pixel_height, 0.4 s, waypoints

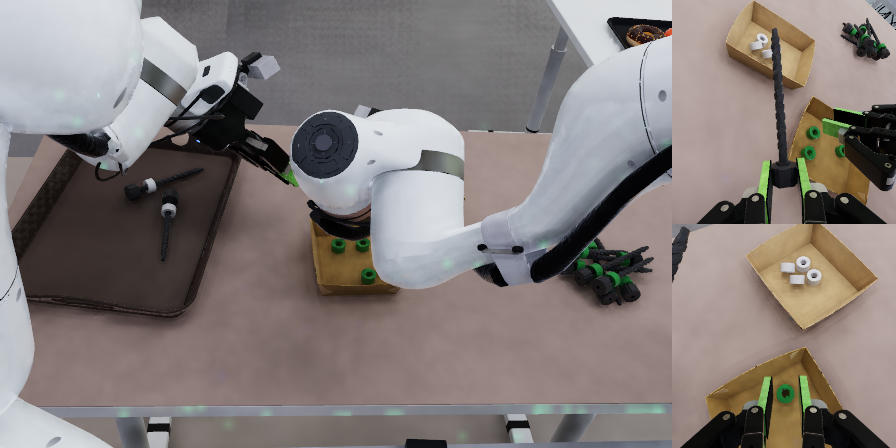R 95 643 722, 22 79 57, 94 -1 -35, 28. L -24 612 772, 74 67 5, 48 -47 -75, 25. Camera 709, 5 67 74, 100 -8 0

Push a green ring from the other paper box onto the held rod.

R363238023500500500499 L289175096500500500475
